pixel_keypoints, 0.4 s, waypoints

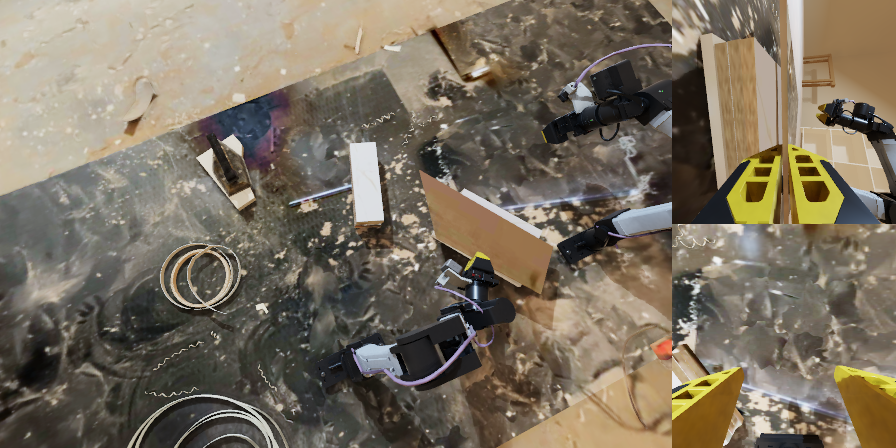R 625 -269 945, -15 -4 99, 89 -44 12, 89. L 389 89 929, 23 -86 46, 11 -45 -89, 4. Camera 1023, 0 -27 -96

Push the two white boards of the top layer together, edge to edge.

R762339501708369502738347501 L640611500643547504640550496
